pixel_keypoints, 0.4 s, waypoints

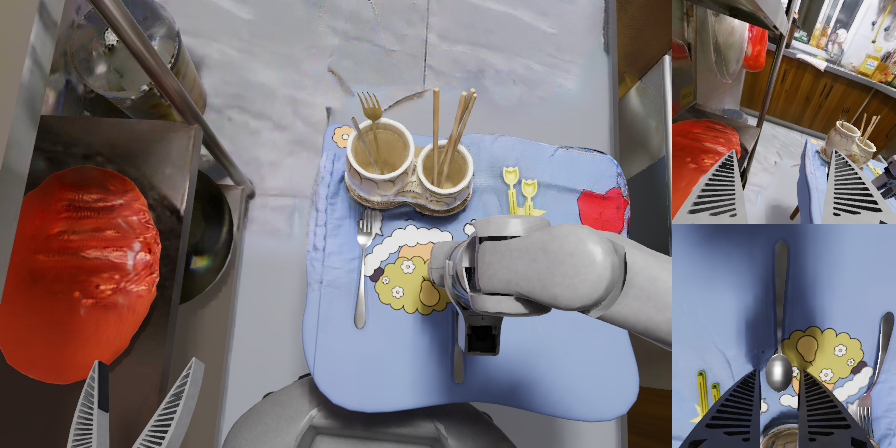R 177 68 821, 7 9 99, -100 0 8, 50. L -211 163 623, 12 -81 57, 93 -11 -35, 119. Camera 857, -7 -22 -97

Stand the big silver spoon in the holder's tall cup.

R632572514645571512594570513
